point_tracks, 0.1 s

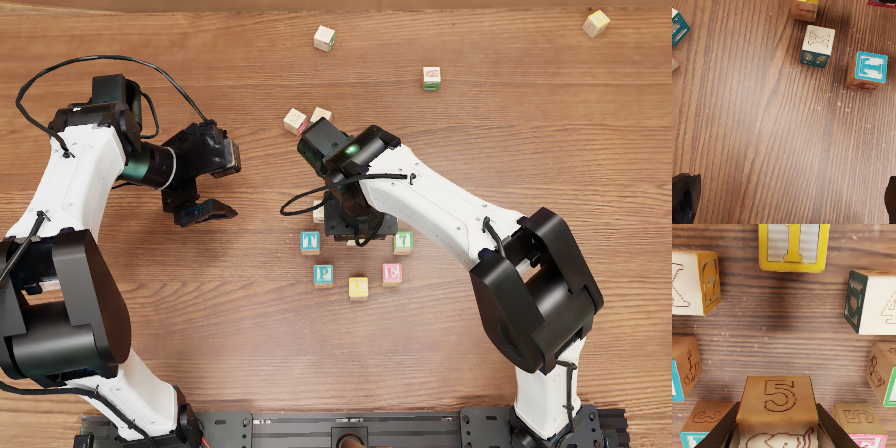R 31 12 874, -1 34 94, 100 -2 2, 30. L -165 -57 839, 63 15 77, 19 92 -33, 84. Camera 895, 1 -33 -94
0: (359.9, 203.1, 0.761)
1: (340.1, 232.3, 0.873)
2: (372.2, 231.7, 0.874)
10: (154.5, 167.4, 0.747)
11: (229.4, 217.5, 0.822)
12: (220.5, 154.7, 0.857)

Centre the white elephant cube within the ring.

0: (360.9, 212.6, 0.789)
1: (345.3, 240.3, 0.901)
2: (369.5, 239.8, 0.901)
10: (154.5, 167.3, 0.747)
11: (229.4, 217.7, 0.822)
12: (220.4, 154.2, 0.857)
